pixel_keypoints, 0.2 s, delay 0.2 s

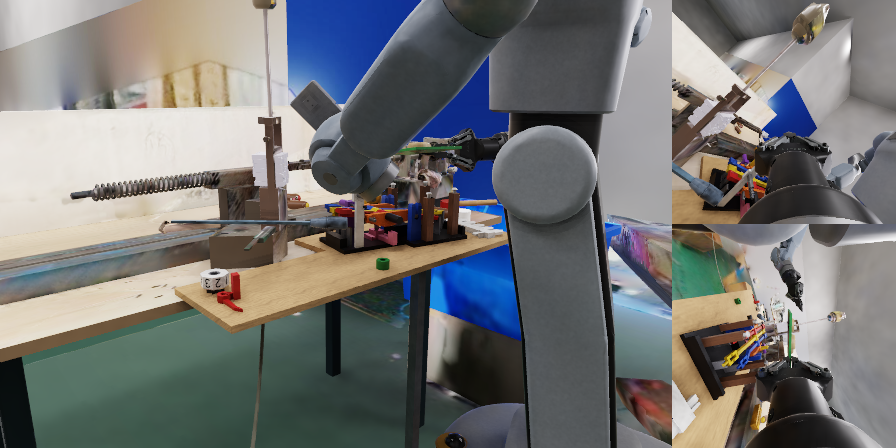R 185 -152 1098, -96 7 -27, -5 -100 -7, 5. L 31 -189 897, 5 -35 94, 70 -66 -28, 0. Camera 307, 0 -97 -25

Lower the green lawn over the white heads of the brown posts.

R644412511594422516594409515 L509344496522332500513344499
